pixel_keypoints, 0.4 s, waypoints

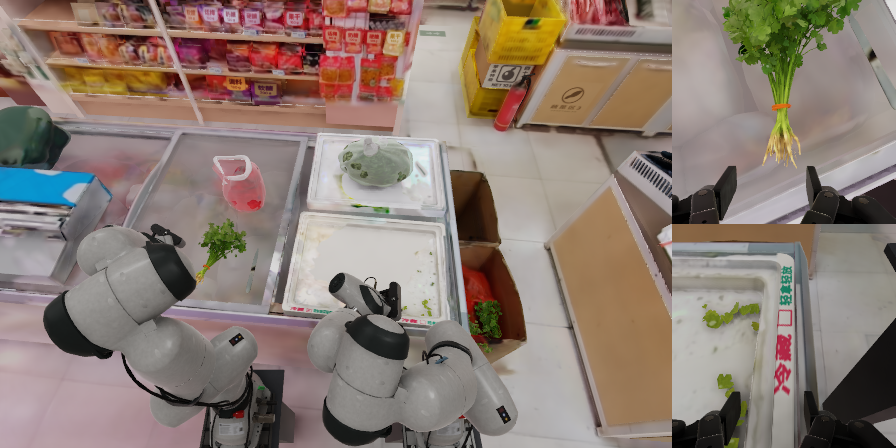R 225 336 1230, 64 47 61, -8 83 -55, 57. L -545 154 1204, 13 34 93, 87 42 -28, 61. Camera 1255, -1 -55 -83

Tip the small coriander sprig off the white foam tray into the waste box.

R533617484548622489549649493 L324553500355574499335557501
